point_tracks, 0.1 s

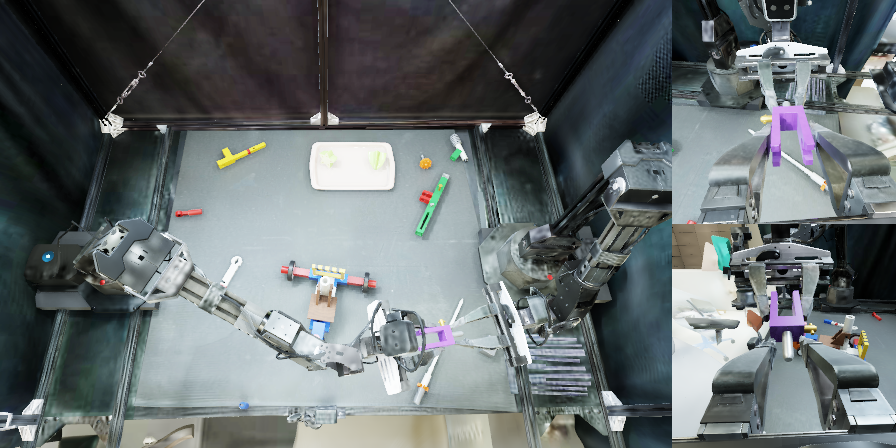R 221 202 770, -98 15 -14, -19 -90 40, 20. L 174 204 752, 93 -3 37, 19 89 -41, 34. Camera 974, 2 -41 -91
0: (517.1, 322.2, 0.787)
1: (460.3, 345.2, 0.762)
2: (453.6, 323.3, 0.778)
10: (373.3, 347.7, 0.707)
11: (437.8, 353.5, 0.741)
12: (429.1, 323.4, 0.763)

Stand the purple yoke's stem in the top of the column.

0: (518.4, 321.5, 0.788)
1: (461.8, 344.5, 0.764)
2: (455.0, 322.7, 0.780)
10: (373.3, 347.8, 0.707)
11: (435.0, 343.9, 0.748)
12: (431.8, 332.6, 0.756)
